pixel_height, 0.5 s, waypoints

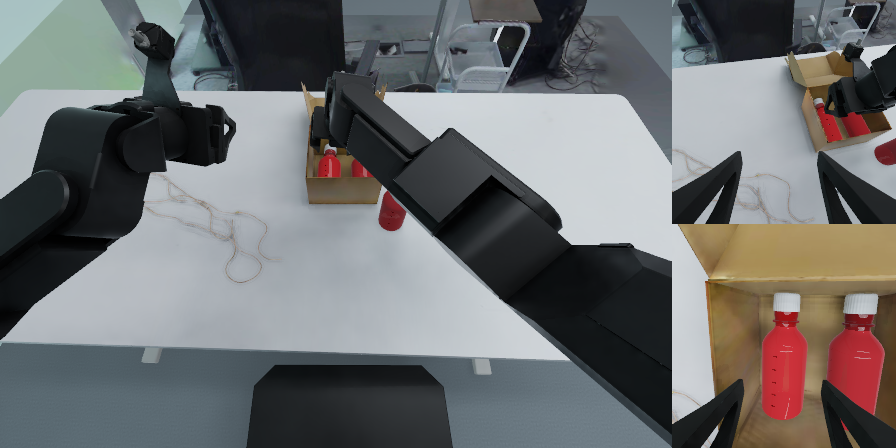R -12 475 457, -17 96 23, 99 17 1, 60. L -183 296 333, 18 58 79, 98 -1 -21, 60. Base. Camera 580, -1 87 50, 100 2 0

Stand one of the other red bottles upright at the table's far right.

R353146159534486495502 L210125284500500500502 B500500500
